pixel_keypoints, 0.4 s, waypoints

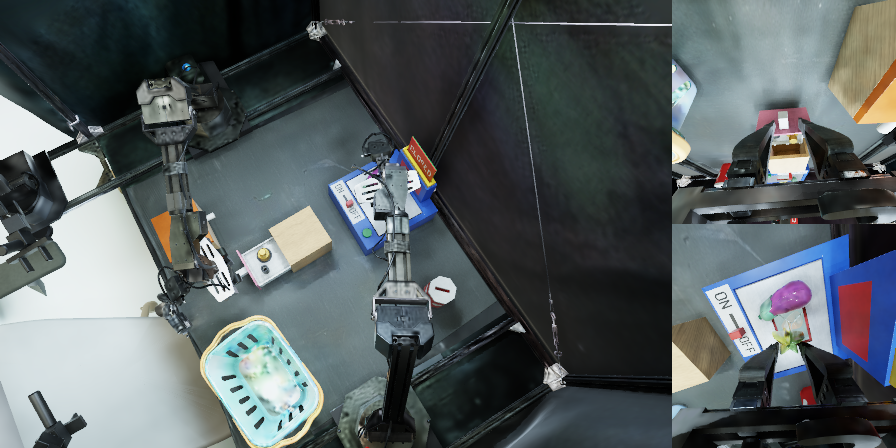R 119 -65 1155, -1 14 99, 97 -24 4, 28. L -249 117 1119, 17 19 97, -52 -82 25, 35. Camera 1193, 0 -30 -95

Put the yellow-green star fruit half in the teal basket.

R512509405502526414518517416 L391499486384513479396546477
